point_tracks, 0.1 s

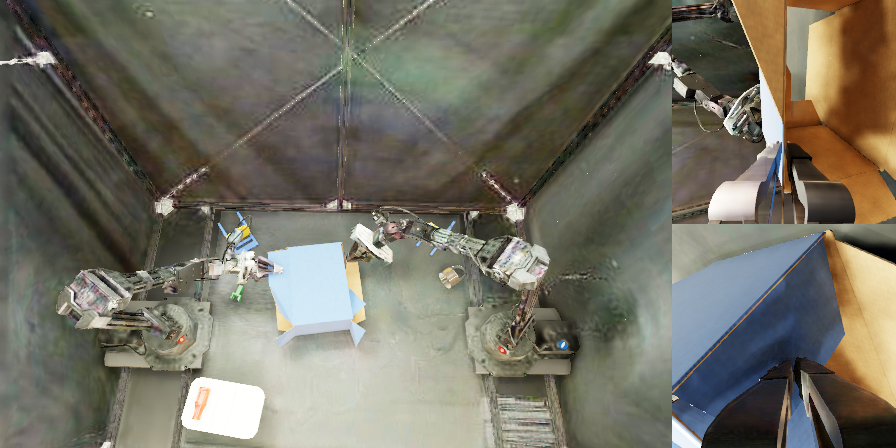R 37 102 1228, -70 42 58, 70 58 42, 0. L -158 129 1144, 94 2 33, -31 46 84, 2. Camera 1239, 1 -44 -90
0: (378.9, 242.5, 1.159)
1: (346.2, 256.4, 1.224)
2: (350.7, 260.0, 1.232)
10: (234.9, 271.1, 1.104)
11: (278.4, 271.9, 1.153)
12: (279.9, 269.0, 1.134)

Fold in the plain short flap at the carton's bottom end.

0: (377.4, 242.0, 1.157)
1: (344.6, 255.9, 1.223)
2: (349.2, 259.6, 1.231)
10: (234.9, 271.1, 1.104)
11: (278.4, 271.8, 1.152)
12: (279.8, 269.2, 1.135)
